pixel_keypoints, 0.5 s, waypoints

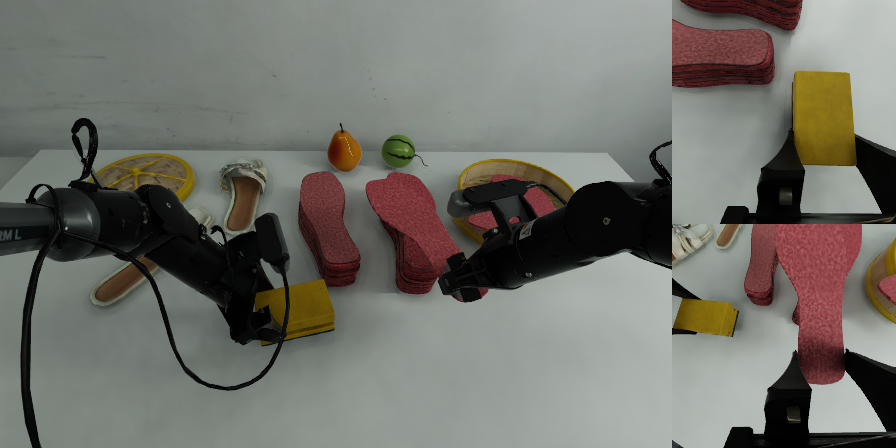R 170 70 519, -27 35 90, 91 -21 36, 58. L -87 122 543, 46 57 68, 27 63 -72, 61. Camera 512, 1 -74 -67

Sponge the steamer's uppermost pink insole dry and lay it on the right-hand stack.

R618460669566515661614524612 L378568500441664509433604492
